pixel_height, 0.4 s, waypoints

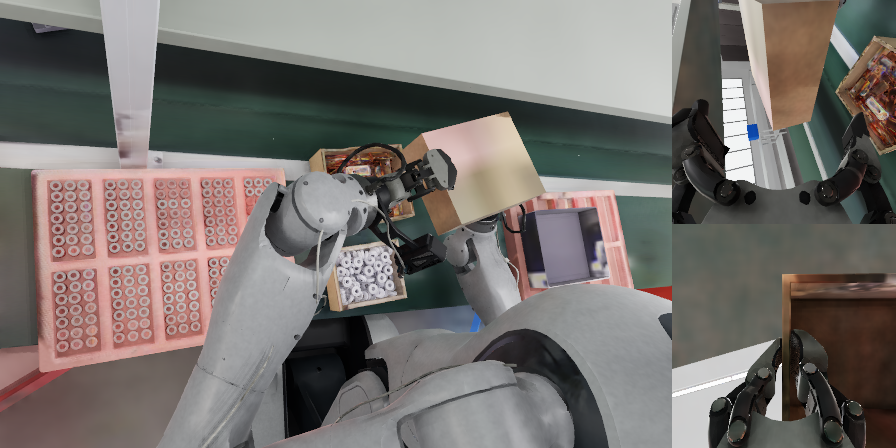R 613 597 281, -25 -73 63, -94 3 -34, 7. L 393 560 182, 90 30 32, -23 94 -24, 121. Camera 873, 40 90 18, 91 -41 0

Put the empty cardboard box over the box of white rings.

R500151277498496503493
